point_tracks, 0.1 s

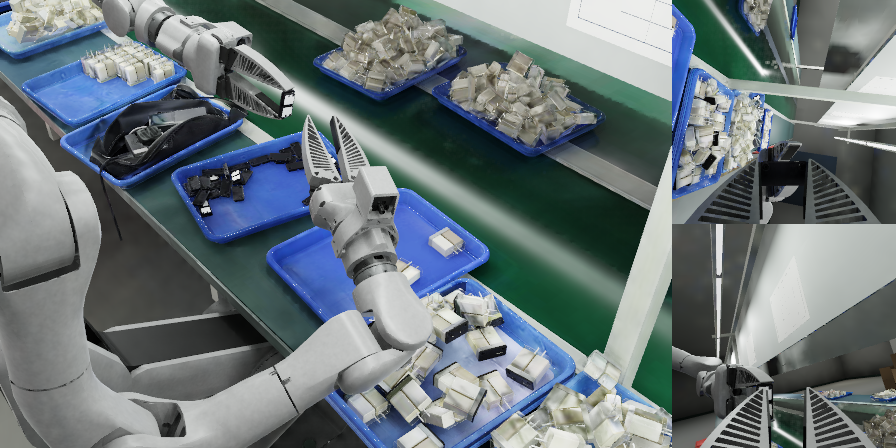R -19 -140 1090, -28 -81 51, 92 -7 39, 32. L -84 -190 1153, 77 51 -39, 18 -75 -63, 40. Camera 910, -1 -77 -64
0: (346.4, 193.1, 1.029)
1: (305.7, 127.5, 1.080)
2: (339.0, 126.7, 1.100)
10: (224.8, 65.3, 1.199)
11: (283.5, 81.9, 1.134)
12: (278.2, 115.7, 1.172)

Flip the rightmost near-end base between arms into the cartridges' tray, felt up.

0: (344.7, 187.3, 1.029)
1: (302.2, 119.1, 1.071)
2: (335.0, 117.1, 1.092)
10: (227.5, 68.6, 1.192)
11: (285.2, 80.5, 1.121)
12: (281.6, 113.6, 1.153)
